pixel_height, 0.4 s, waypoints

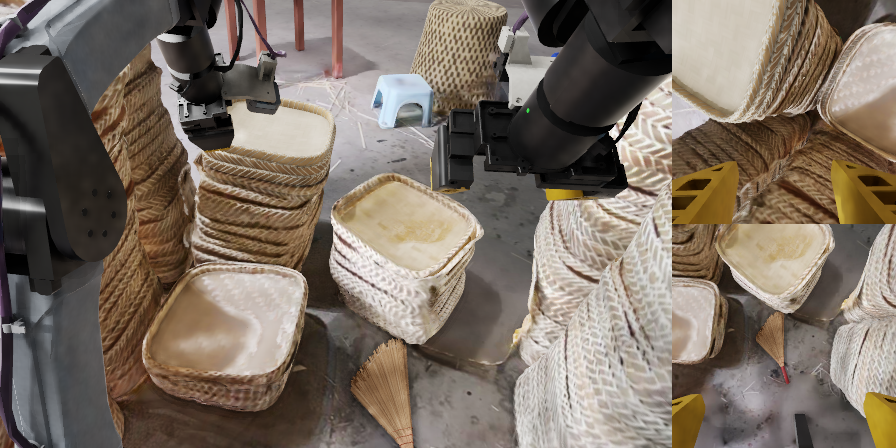R 172 235 323, 2 89 46, 100 0 -5, 93. L -167 305 550, -1 89 46, 22 45 -87, 53. Camera 786, 2 67 74, 100 -4 0

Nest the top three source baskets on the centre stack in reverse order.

L250126432503537522494
